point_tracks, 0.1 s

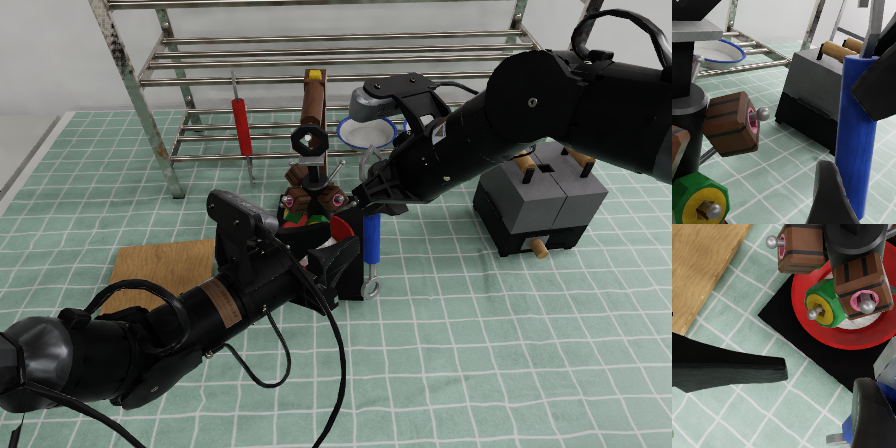R 44 -27 473, -45 30 84, 78 -32 54, 20. L -1 17 464, 73 -41 55, 68 36 -64, 38. Camera 528, -1 -69 -72
0: (448.4, 152.6, 0.373)
1: (362.5, 205.3, 0.462)
2: (388.5, 194.8, 0.484)
10: (241.6, 294.4, 0.398)
11: (353.7, 250.2, 0.445)
12: (317.9, 230.1, 0.482)

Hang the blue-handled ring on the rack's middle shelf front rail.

0: (445.5, 148.7, 0.368)
1: (365.4, 198.1, 0.463)
2: (378.0, 191.6, 0.474)
10: (241.3, 294.5, 0.397)
11: (353.5, 250.1, 0.444)
12: (317.8, 230.2, 0.481)
